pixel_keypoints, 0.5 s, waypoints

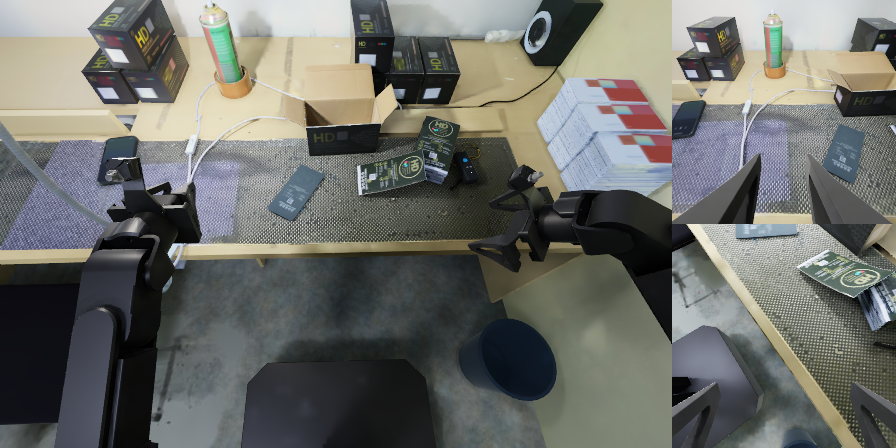R 263 2 523, -56 3 83, 56 -72 41, 99. L -248 -55 472, -4 -67 74, 100 -2 3, 35. Base. Camera 624, 2 -48 -88

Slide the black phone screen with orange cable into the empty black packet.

R731498500637540500661466500 L311529500364448500325448500 B524504501
